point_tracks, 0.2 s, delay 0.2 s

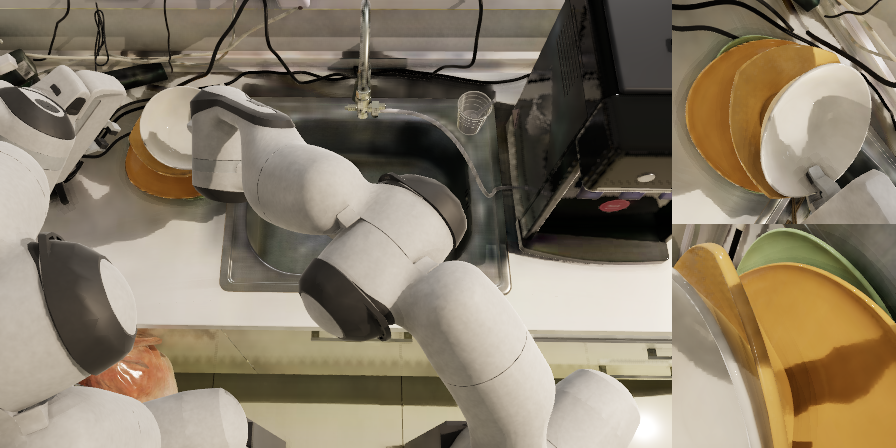R -238 -133 1206, -60 -17 79, 52 66 54, 10. L -384 -146 1019, 40 3 92, 65 -71 -26, 21. Camera 1343, -1 -38 -92
0: (244.5, 161.9, 1.112)
1: (210.8, 151.2, 1.198)
2: (220.3, 162.0, 1.214)
10: (46.2, 123.3, 0.909)
11: (112.9, 127.3, 1.013)
12: (99.3, 145.7, 1.024)

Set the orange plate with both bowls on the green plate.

0: (241.3, 164.4, 1.123)
1: (209.6, 154.2, 1.211)
2: (216.0, 161.4, 1.222)
10: (46.3, 123.9, 0.909)
11: (112.9, 127.7, 1.014)
12: (98.9, 146.5, 1.025)
